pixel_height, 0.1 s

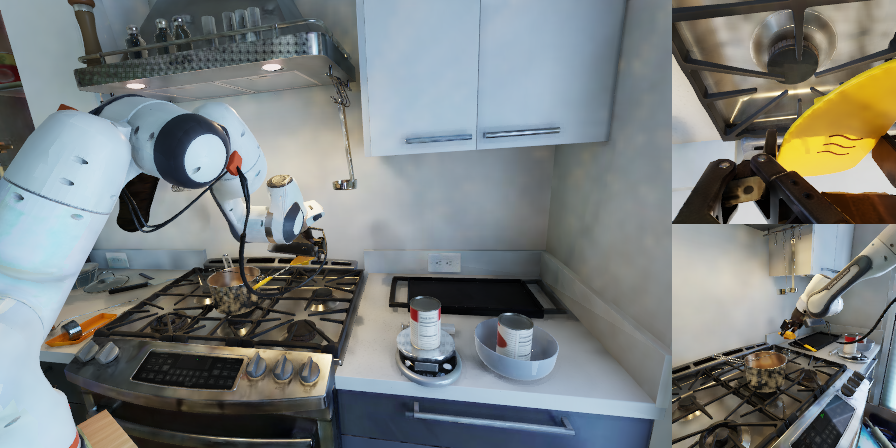R -120 377 1040, 10 82 56, -95 -8 29, 72. Camera 566, -2 25 97, 100 7 0

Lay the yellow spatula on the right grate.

R310257182504498499461
